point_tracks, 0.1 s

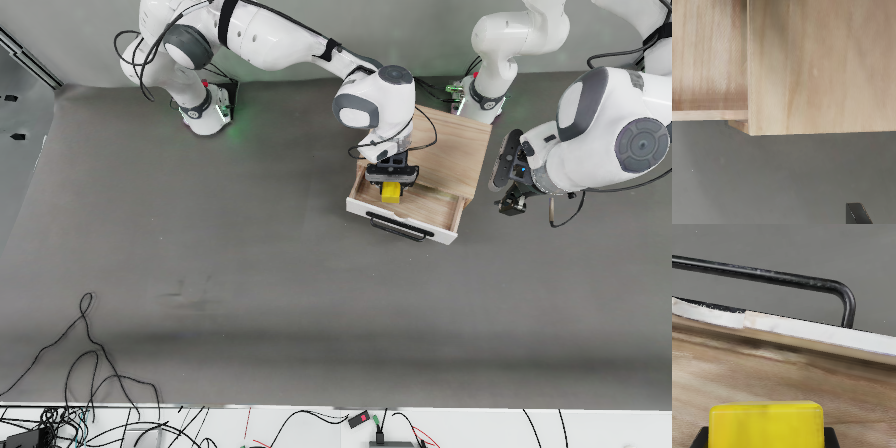R 159 -96 924, 10 59 80, -98 -9 18, 52. L 404 -91 770, 0 3 100, 32 -95 3, 83. Camera 1040, -4 -34 -94
0: (393.1, 159.5, 0.828)
1: (403.7, 191.5, 0.918)
2: (378.7, 189.9, 0.931)
10: (535.2, 177.1, 0.650)
11: (510.4, 165.9, 0.772)
12: (497.6, 206.2, 0.769)

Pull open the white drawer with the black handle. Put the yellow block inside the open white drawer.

0: (392.9, 163.4, 0.841)
1: (396.1, 195.5, 0.931)
2: (385.1, 194.6, 0.937)
10: (534.6, 177.8, 0.648)
11: (509.8, 166.2, 0.769)
12: (496.6, 206.8, 0.766)
